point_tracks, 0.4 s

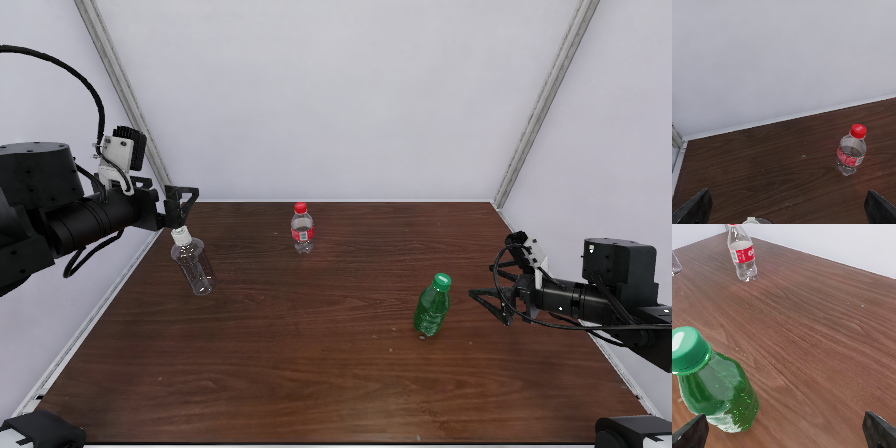R 292 111 543, -64 -7 77, 72 -40 57, 93. L -291 -62 488, 23 -40 88, 97 20 -16, 93. Camera 575, 0 -77 -63
0: (564.1, 297.7, 0.451)
1: (473.2, 297.0, 0.511)
2: (497.4, 266.9, 0.575)
10: (102.8, 214.3, 0.382)
11: (198.2, 194.7, 0.479)
12: (142.1, 183.1, 0.497)

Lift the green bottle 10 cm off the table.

0: (562.8, 315.5, 0.463)
1: (476.8, 324.4, 0.499)
2: (487.3, 282.3, 0.574)
